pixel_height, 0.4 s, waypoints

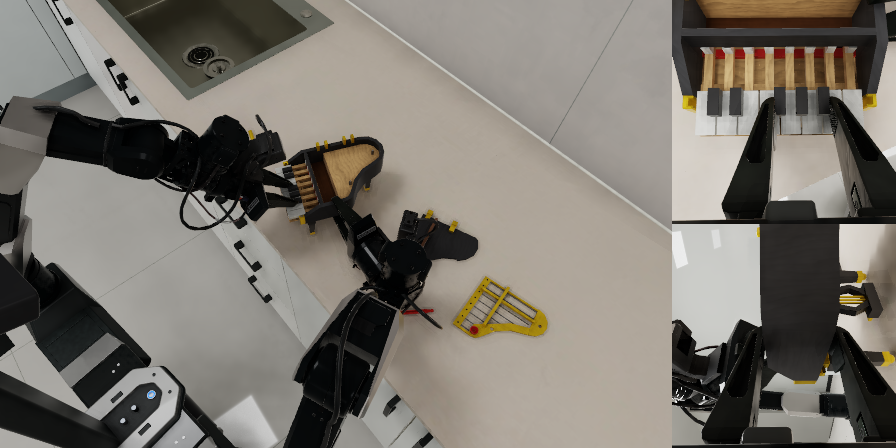R -2 666 435, -53 -1 85, 0 100 1, 40. L -88 656 463, 73 64 22, 28 0 -96, 36. Camera 750, -1 85 52, 100 1 0

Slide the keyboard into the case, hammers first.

R337211081498499501460 L297191094500500500464
